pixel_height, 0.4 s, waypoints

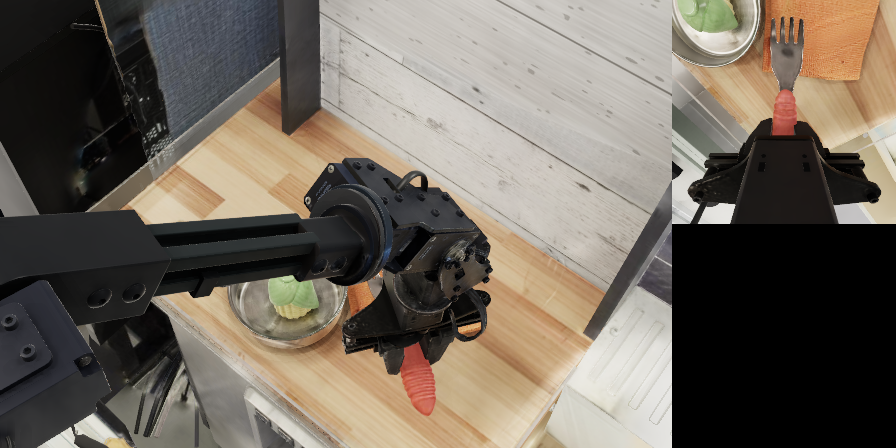R 52 542 247, -2 100 -3, 97 3 26, 21. Camera 612, 0 84 55, 100 0 0

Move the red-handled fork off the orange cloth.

R405380067502465500479
